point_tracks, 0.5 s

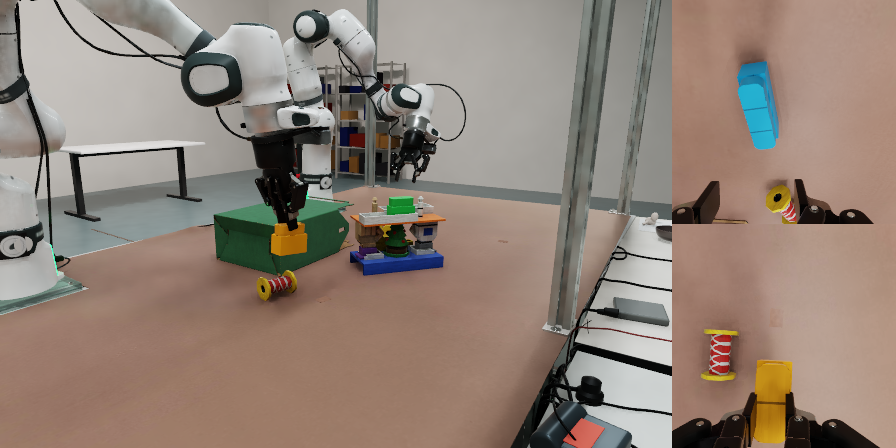R -93 -2 905, 13 94 33, 68 15 -72, 24. L 244 -156 1660, -22 96 -18, 88 12 -46, 60. Camera 397, 0 -97 -24
0: (276.6, 161.6, 0.865)
1: (280.7, 221.2, 0.920)
2: (294.7, 224.7, 0.889)
10: (411.9, 148.0, 1.681)
11: (416.2, 180.6, 1.641)
12: (394.6, 178.9, 1.678)

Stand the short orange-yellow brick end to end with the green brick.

0: (308.1, 149.9, 0.915)
1: (313.9, 207.9, 0.961)
2: (319.4, 209.6, 0.945)
10: (409.6, 154.7, 1.749)
11: (416.8, 185.5, 1.706)
12: (394.9, 184.5, 1.731)
